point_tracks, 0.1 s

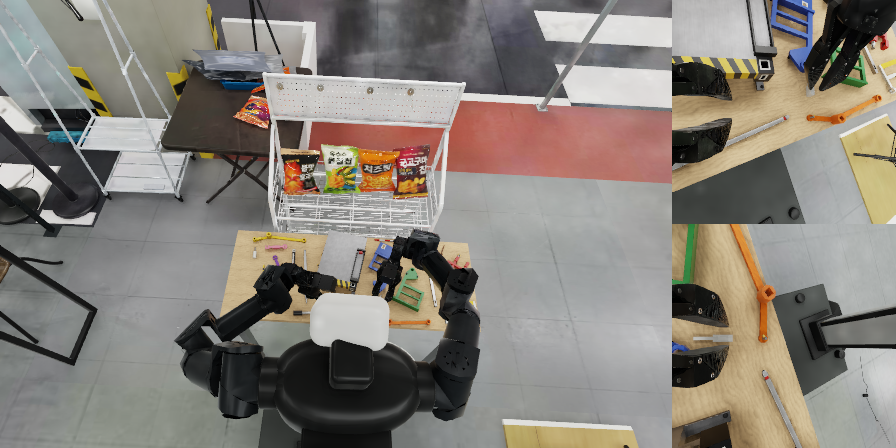R 169 292 1438, -21 85 49, -92 -34 18, 22. L -16 263 1382, 50 42 76, -30 90 -31, 25. Camera 1408, 3 -52 -85
0: (388.9, 275.9, 1.379)
1: (385.5, 302.3, 1.434)
2: (375.0, 298.2, 1.442)
10: (314.1, 285.7, 1.291)
11: (329.9, 301.2, 1.375)
12: (333.5, 289.5, 1.389)

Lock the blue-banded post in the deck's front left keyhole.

0: (391.0, 270.8, 1.361)
1: (387.1, 297.6, 1.417)
2: (376.3, 293.2, 1.425)
10: (313.8, 281.6, 1.288)
11: (327.5, 296.8, 1.378)
12: (332.0, 285.7, 1.389)
